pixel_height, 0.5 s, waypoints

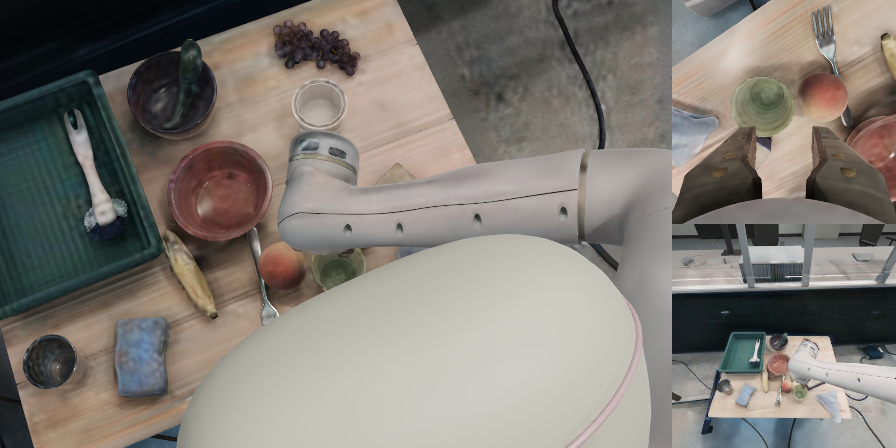R -19 1123 315, -2 100 4, -99 -3 14, 49. Camera 1277, 0 96 29, 100 0 0

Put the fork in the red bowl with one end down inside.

R268315057498459497499
